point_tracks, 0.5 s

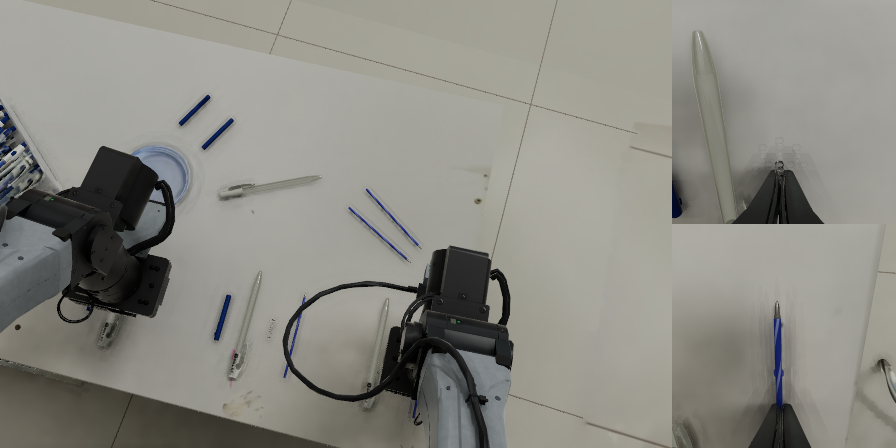R 100 172 782, 0 28 96, 97 22 -6, 2. L -236 86 806, 0 33 94, 97 22 -7, 3. Camera 812, 0 -32 -95
0: (438.2, 364.5, 0.667)
1: (413.3, 370.6, 0.783)
2: (432.0, 374.9, 0.781)
10: (105.9, 269.3, 0.693)
11: (147.3, 298.1, 0.805)
12: (128.8, 293.8, 0.807)

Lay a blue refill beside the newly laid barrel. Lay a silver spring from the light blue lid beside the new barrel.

0: (440.3, 362.3, 0.660)
1: (418.0, 365.1, 0.777)
2: (435.1, 369.1, 0.775)
10: (106.4, 269.7, 0.694)
11: (146.5, 298.0, 0.806)
12: (130.6, 294.1, 0.808)
